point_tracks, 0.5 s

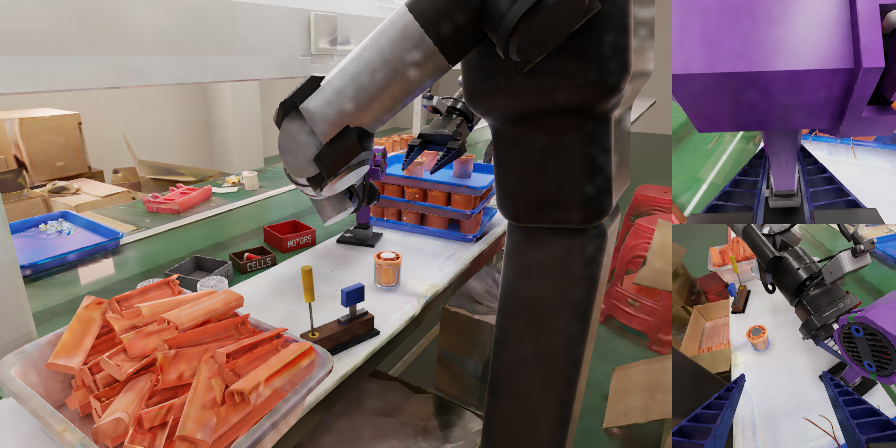R 185 -126 1053, -63 68 -38, -64 -18 75, 82. L 67 -71 1141, 33 -7 94, 94 11 -32, 30. Camera 439, -1 -94 -34
0: (446.8, 136.1, 1.098)
1: (435.9, 170.4, 1.015)
2: (401.3, 166.2, 1.091)
10: (348.4, 195.3, 1.028)
11: (373.2, 195.7, 1.132)
12: (353.7, 194.0, 1.149)

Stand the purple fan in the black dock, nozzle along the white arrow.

0: (446.8, 136.1, 1.098)
1: (435.7, 170.3, 1.015)
2: (401.4, 166.2, 1.090)
10: (347.9, 205.4, 1.035)
11: (366.6, 204.4, 1.145)
12: (358.8, 203.7, 1.151)
